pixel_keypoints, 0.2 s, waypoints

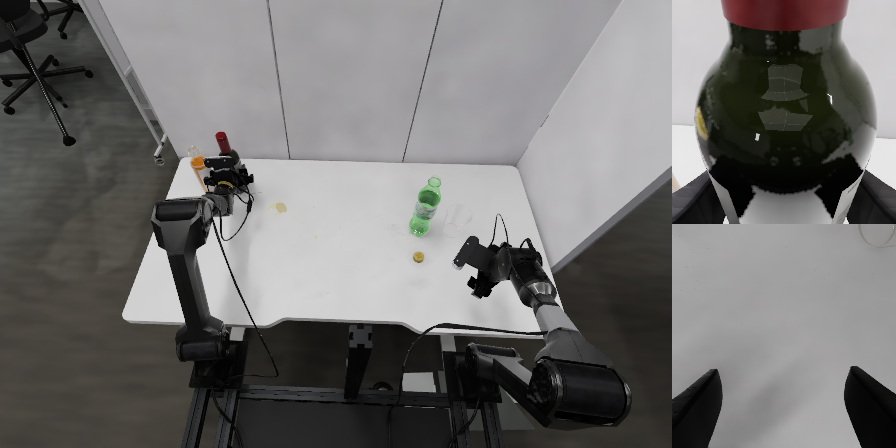R 362 120 885, 6 22 97, 57 -81 15, 70. L -324 -174 1117, -6 -58 81, 100 -6 4, 61. Camera 937, 0 -55 -84

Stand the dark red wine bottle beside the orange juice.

R663564501634596499654549501 L392447502409419502388420503
